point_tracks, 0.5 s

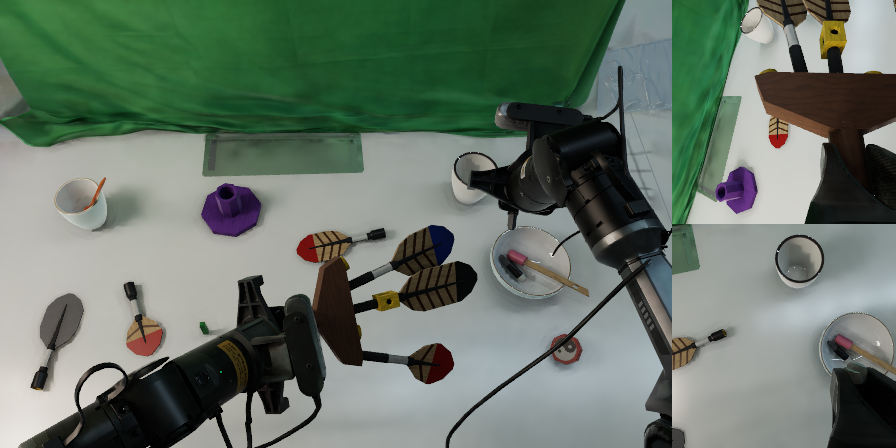R 233 -34 716, 7 13 99, 99 14 -9, 12. L -43 118 641, 46 -14 88, 19 98 5, 22. Camera 824, 2 -51 -86
0: (544.2, 178.2, 0.598)
1: (503.6, 195.8, 0.718)
2: (528.7, 199.1, 0.715)
10: (234.4, 363.0, 0.536)
11: (302.1, 343.2, 0.643)
12: (295.0, 308.2, 0.640)

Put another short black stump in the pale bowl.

0: (521.3, 214.9, 0.739)
1: (516.9, 245.8, 0.846)
2: (528.8, 239.4, 0.844)
10: (234.4, 363.1, 0.536)
11: (300.2, 334.2, 0.642)
12: (296.7, 317.5, 0.641)
